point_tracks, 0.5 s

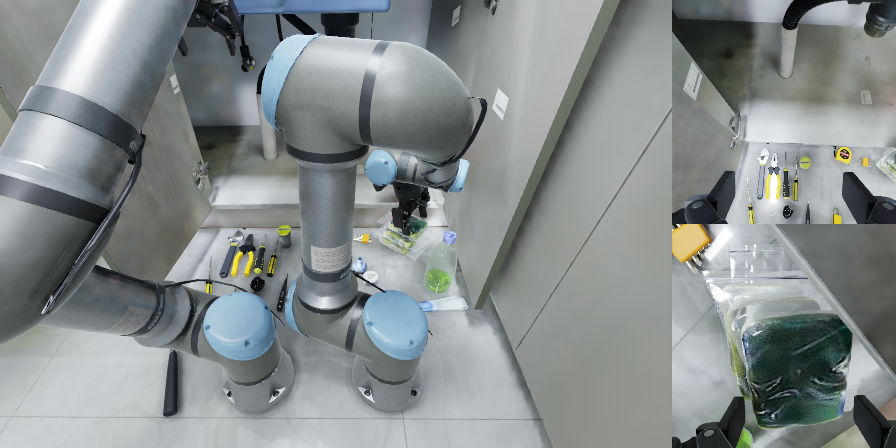R 236 5 1002, 29 78 55, 66 -58 47, 87. L -245 -332 655, 0 36 93, 100 -2 1, 88. Camera 739, -2 -76 -65
0: (408.4, 192.0, 0.936)
1: (405.3, 236.6, 0.977)
2: (425.3, 215.6, 1.027)
10: (184.1, -9.2, 0.543)
11: (237.7, 52.4, 0.656)
12: (182.0, 53.3, 0.654)

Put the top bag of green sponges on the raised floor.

0: (408.1, 194.6, 0.941)
1: (409.0, 234.5, 0.992)
2: (421.1, 221.7, 1.022)
